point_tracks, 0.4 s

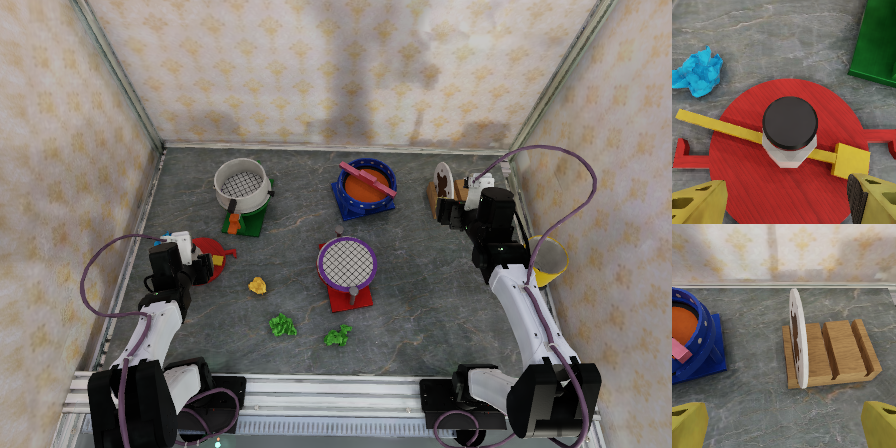R 295 -53 917, -2 -48 88, 100 0 2, 72. L -372 97 999, -15 -24 96, 98 -16 12, 60. Camera 995, 2 -50 -87
0: (478.3, 225.9, 0.812)
1: (441.6, 201.4, 0.916)
2: (480.4, 201.5, 0.918)
10: (180.8, 279.6, 0.884)
11: (207.5, 259.2, 1.004)
12: (175.5, 264.4, 0.994)

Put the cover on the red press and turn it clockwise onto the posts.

0: (478.3, 226.0, 0.812)
1: (441.5, 201.4, 0.916)
2: (480.6, 201.5, 0.918)
10: (183.3, 274.1, 0.907)
11: (209.5, 254.9, 1.026)
12: (177.8, 259.9, 1.017)
